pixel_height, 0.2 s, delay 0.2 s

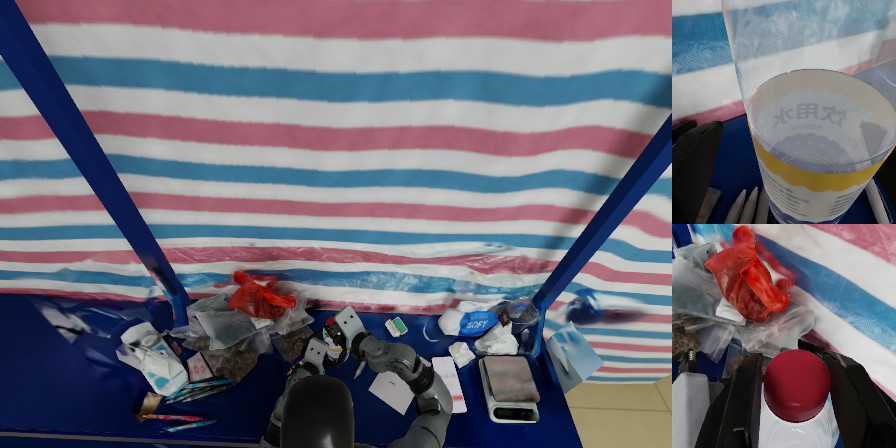R -32 855 430, -63 38 67, 73 2 68, 32. L -30 977 436, 53 21 82, 84 1 -54, 82. Camera 1095, -2 74 67, 100 2 0

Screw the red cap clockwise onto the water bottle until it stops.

R331322242501500501468 L328349125498503500500
